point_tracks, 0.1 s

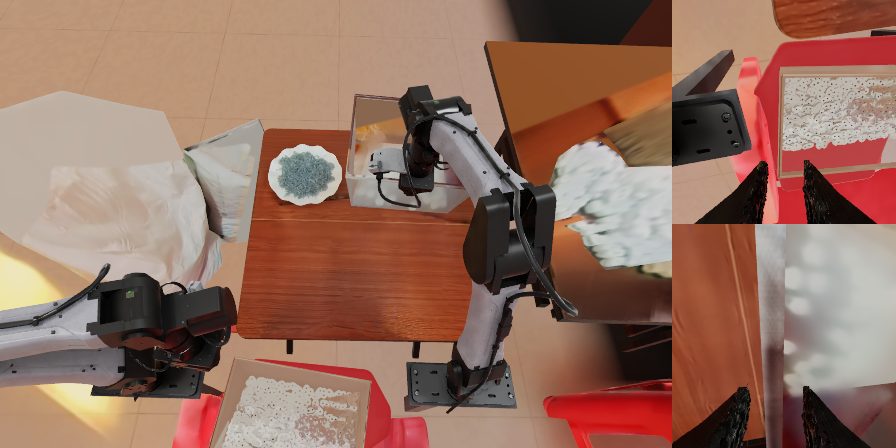R 166 -85 869, -1 37 93, 11 -92 37, 34. L -227 241 698, 11 57 81, 98 7 -18, 25. Camera 836, 2 -48 -88
0: (421.9, 157.4, 0.757)
1: (410.0, 196.7, 0.859)
2: (410.9, 175.3, 0.879)
10: (179.6, 336.1, 0.600)
11: (220.7, 360.3, 0.693)
12: (197.3, 357.1, 0.702)

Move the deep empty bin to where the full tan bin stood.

0: (421.9, 157.4, 0.757)
1: (410.1, 196.1, 0.859)
2: (411.0, 176.0, 0.878)
10: (179.6, 336.1, 0.600)
11: (220.8, 360.4, 0.693)
12: (197.0, 357.0, 0.702)
